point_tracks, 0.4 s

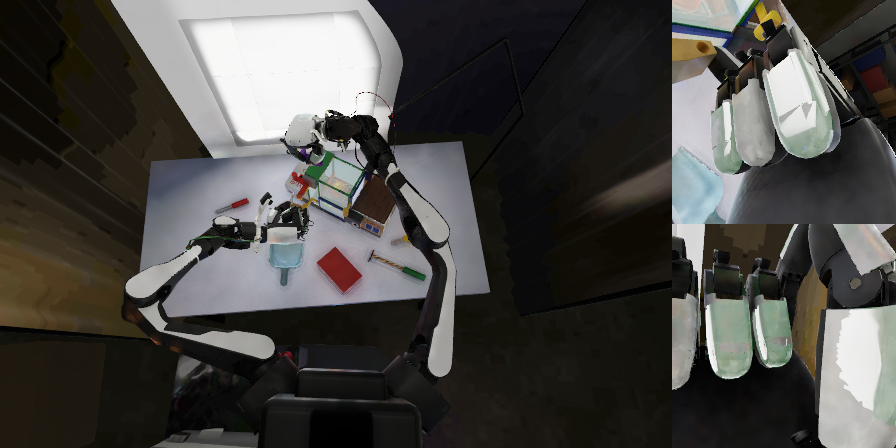R -88 -180 1001, -34 80 50, 87 47 -15, 0, tips 45 89 68, 48 64 72, 24 79 11, 36 79 -5, 51 78 -21. L -121 -49 1075, 31 -49 81, 92 37 -13, 41, tips 20 -109 69, 21 -40 72, 16 -78 7, 32 -76 -5, 50 -74 -17. Camera 1191, 1 -35 -94
0: (318.5, 122.4, 0.941)
1: (302.5, 160.2, 1.002)
2: (308.4, 163.2, 0.999)
3: (0.045, 0.089, 0.068)
4: (0.048, 0.064, 0.072)
5: (0.024, 0.079, 0.011)
6: (0.036, 0.079, -0.005)
7: (0.051, 0.078, -0.021)
10: (279.9, 227.5, 0.977)
11: (305.8, 211.6, 1.071)
12: (288.0, 204.6, 1.079)
13: (0.020, -0.109, 0.069)
14: (0.021, -0.040, 0.072)
15: (0.016, -0.078, 0.007)
16: (0.032, -0.076, -0.005)
17: (0.050, -0.074, -0.017)

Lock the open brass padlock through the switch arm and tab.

0: (317.4, 120.6, 0.938)
1: (301.9, 158.8, 0.999)
2: (307.9, 161.8, 0.996)
3: (0.045, 0.090, 0.069)
4: (0.048, 0.063, 0.073)
10: (281.6, 226.2, 0.983)
11: (301.4, 208.0, 1.079)
12: (295.6, 205.8, 1.081)
